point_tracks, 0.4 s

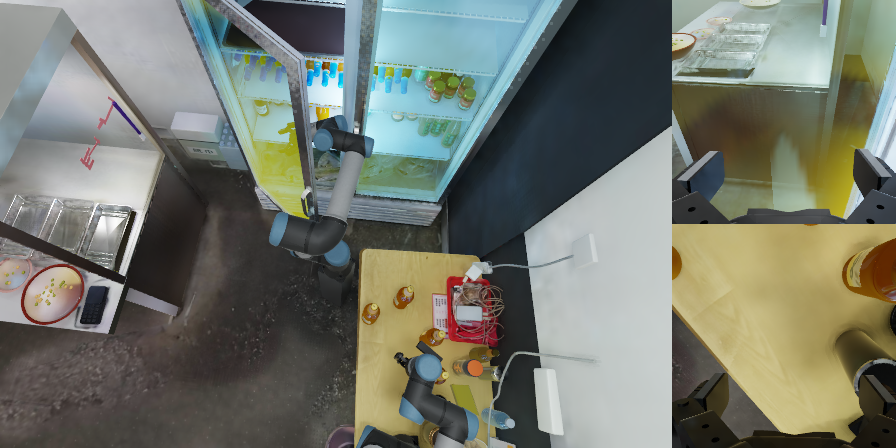R 271 539 1352, -3 39 92, 76 61 -24, 85. L -239 -349 1544, -91 15 39, 1 -93 37, 85. Camera 1695, 0 -37 -93
0: (416.6, 368.5, 1.242)
1: (397.9, 359.6, 1.365)
2: (420.7, 379.5, 1.340)
10: (304.3, 134.7, 1.497)
11: (280.3, 131.3, 1.564)
12: (278.7, 152.2, 1.525)

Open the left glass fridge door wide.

10: (292.4, 139.6, 1.471)
11: (271.7, 138.7, 1.555)
12: (270.1, 160.0, 1.515)
